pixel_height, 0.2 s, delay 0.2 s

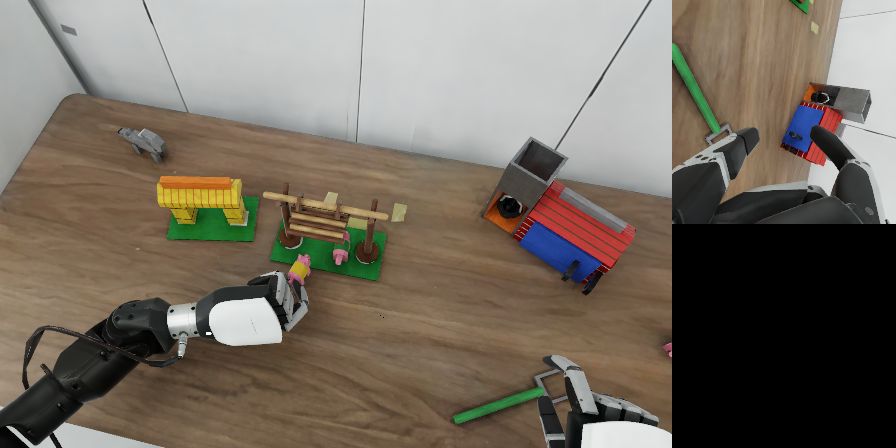R 247 591 108, -3 65 76, -1 -76 65, 43, tips -10 123 180, -8 187 174, -12 129 110, -34 125 105, -51 127 109. L -70 711 286, 36 51 78, 92 -3 -40, 7, tips 49 143 167, 45 171 161, 41 132 105, 62 129 97, 78 128 96. Camera 764, 0 88 48, 100 0 0

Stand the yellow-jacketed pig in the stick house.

R548384174500500500507t500500500i500500500 L299279048501501503493t500500500i500500500m500500500r500500500l500500500
